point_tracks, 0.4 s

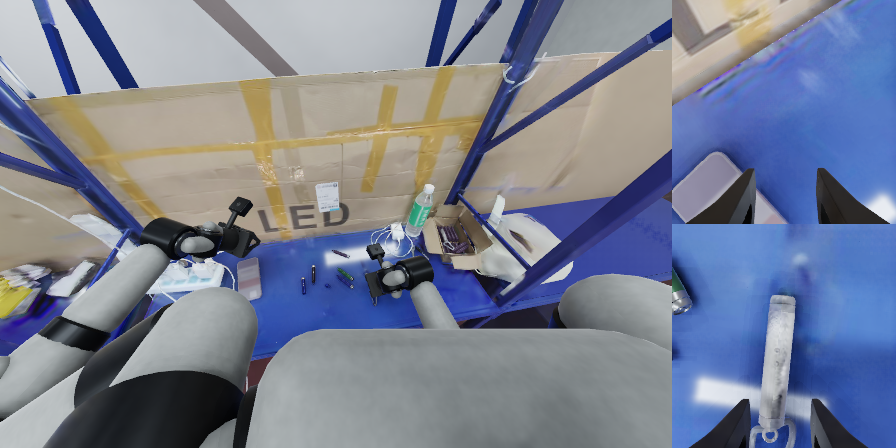R 122 193 677, -19 37 91, 94 -18 27, 26. L -242 49 619, 28 11 95, 91 30 -30, 27. Base. Camera 652, -1 -70 -72
0: (390.1, 279.7, 0.567)
1: (367.6, 286.3, 0.670)
2: (380.6, 282.5, 0.683)
10: (220.2, 238.9, 0.504)
11: (259.5, 243.4, 0.611)
12: (246.9, 238.3, 0.626)
base: (0.000, 0.000, 0.000)

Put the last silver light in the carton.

0: (385.9, 279.5, 0.587)
1: (364.5, 285.7, 0.690)
2: (377.5, 281.9, 0.703)
10: (220.2, 238.8, 0.504)
11: (259.4, 243.4, 0.612)
12: (247.0, 238.4, 0.625)
